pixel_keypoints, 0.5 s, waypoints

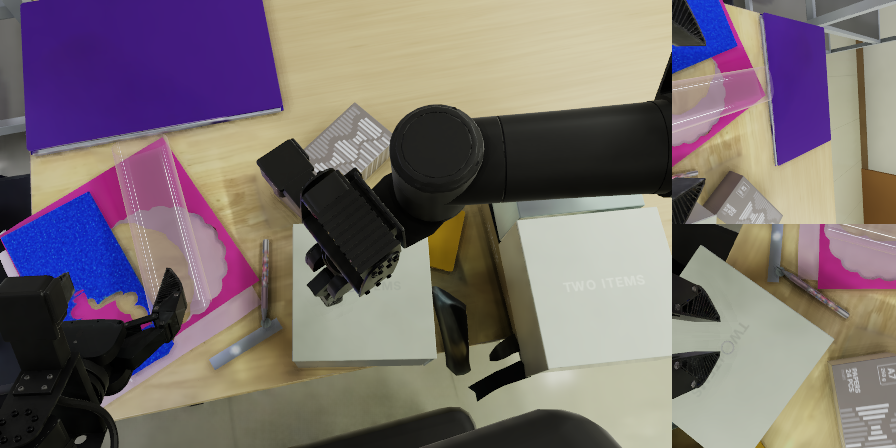R 16 73 737, -1 32 95, 80 -56 20, 28. L -237 50 651, -2 -57 82, 100 -5 -1, 108. Camera 880, 0 -33 -94

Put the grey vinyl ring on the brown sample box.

R517554570502604560527575558
